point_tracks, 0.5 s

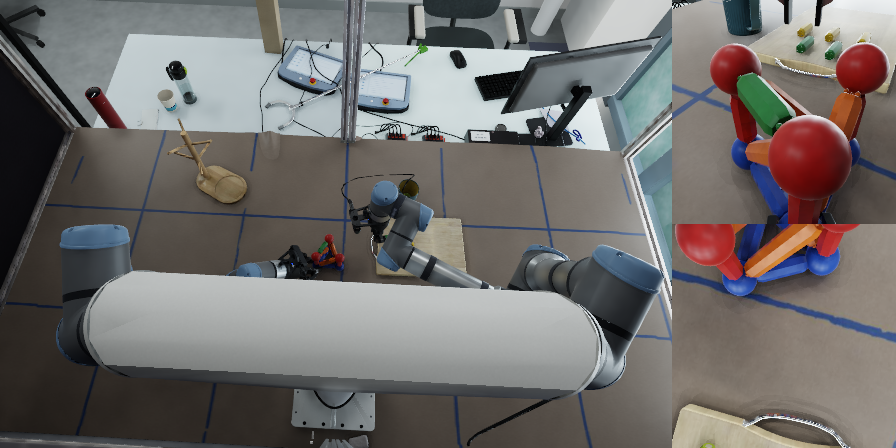R 143 39 1535, 0 43 90, -22 -88 42, 35. L -72 151 1558, 68 -4 73, 46 80 -38, 34. Camera 1489, 1 -44 -90
0: (378.5, 220.2, 1.427)
1: (377.3, 241.5, 1.523)
2: (373.4, 227.9, 1.547)
10: (292.1, 268.8, 1.470)
11: (319.9, 271.1, 1.548)
12: (313.3, 258.8, 1.569)

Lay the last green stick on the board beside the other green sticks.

0: (328.0, 224.7, 1.344)
1: (334.7, 244.2, 1.445)
2: (322.0, 235.1, 1.460)
10: (292.0, 269.1, 1.472)
11: (317.6, 267.6, 1.556)
12: (315.1, 263.0, 1.564)
